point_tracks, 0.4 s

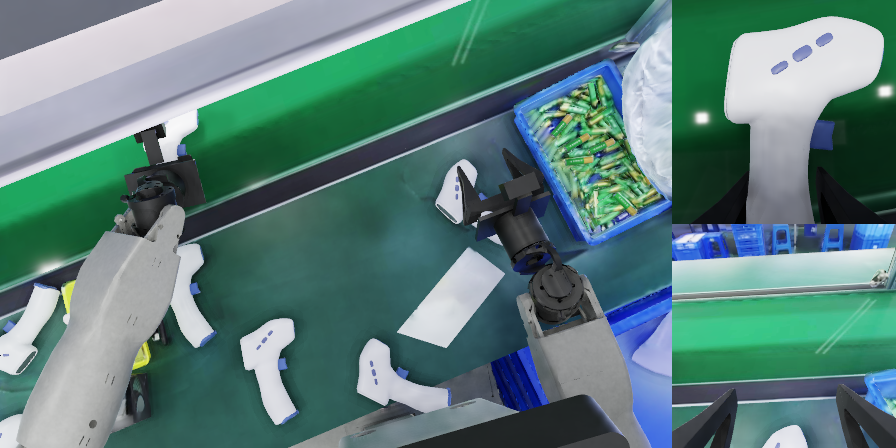R 207 -81 1159, -36 -83 43, 93 -36 8, 66. L -252 -77 1271, -9 -31 95, 98 -22 2, 41. Camera 1303, 0 -14 -99
0: (523.1, 237.7, 1.107)
1: (456.0, 176.5, 1.155)
2: (512.4, 155.0, 1.162)
10: (163.2, 195.3, 1.157)
11: (191.2, 169.3, 1.271)
12: (151.9, 178.0, 1.270)

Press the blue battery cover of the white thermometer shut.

0: (513.5, 253.6, 1.105)
1: (444.8, 193.6, 1.146)
2: (491.7, 171.2, 1.156)
10: (190.7, 190.6, 1.128)
11: (209.1, 166.7, 1.241)
12: (195.9, 168.6, 1.242)
